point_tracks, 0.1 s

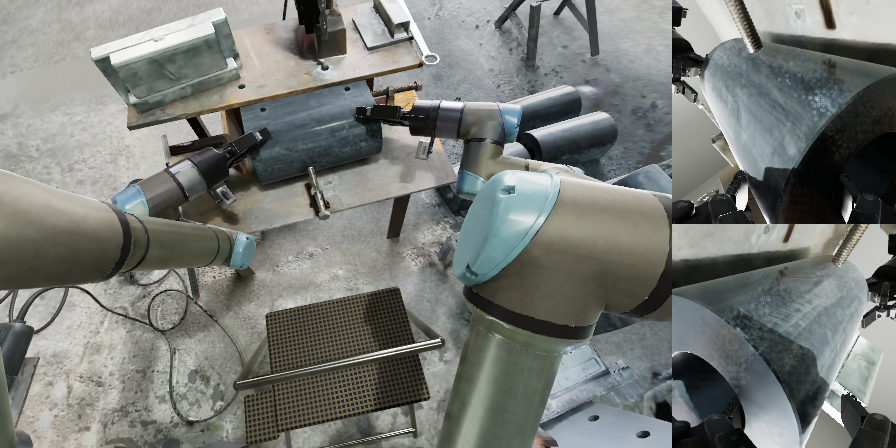R 63 -253 788, -92 -18 36, -38 14 -91, 76. L -171 -193 779, 66 -55 51, -51 16 84, 70. Camera 730, -5 -45 -89
0: (415.3, 118.0, 0.745)
1: (369.5, 117.3, 0.832)
2: (356.5, 111.1, 0.744)
10: (216.7, 163.6, 0.719)
11: (254.7, 146.4, 0.817)
12: (267.7, 131.8, 0.741)

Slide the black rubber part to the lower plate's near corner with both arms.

0: (414.9, 119.9, 0.751)
1: (369.5, 119.5, 0.838)
2: (356.4, 113.1, 0.750)
10: (217.3, 164.4, 0.721)
11: (255.0, 147.3, 0.820)
12: (268.2, 132.7, 0.744)
